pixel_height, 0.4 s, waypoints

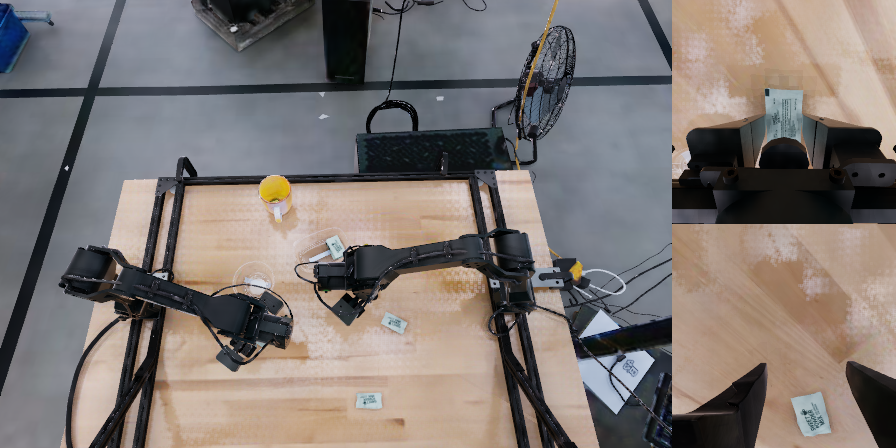R 62 935 216, 2 100 -1, 68 -1 74, 52. L -200 960 129, -1 100 0, -55 -1 -83, 31. Camera 996, -1 91 40, 100 1 0

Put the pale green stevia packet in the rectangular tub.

R396321039500474500501 L258335036500500500495
